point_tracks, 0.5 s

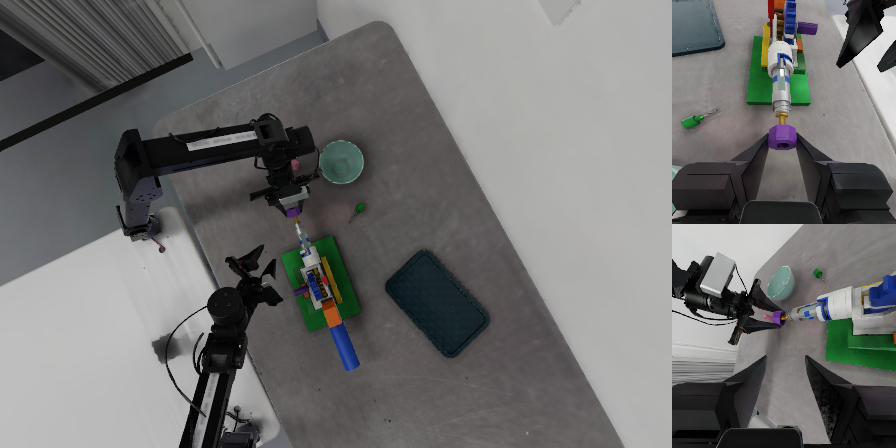R -165 76 791, 25 -71 66, 40 69 60, 50. L -111 -35 854, 14 71 69, -94 32 -14, 33. Camera 936, 0 -11 -99
0: (244.1, 299.8, 0.712)
1: (257.9, 246.5, 0.770)
2: (273.5, 265.3, 0.812)
10: (280.6, 171.4, 0.771)
11: (282.6, 213.4, 0.850)
12: (302.4, 206.9, 0.857)

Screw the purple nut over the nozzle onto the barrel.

0: (244.1, 299.8, 0.712)
1: (257.9, 246.3, 0.770)
2: (273.6, 265.3, 0.812)
10: (279.9, 171.6, 0.778)
11: (289.6, 213.0, 0.853)
12: (297.1, 210.4, 0.855)
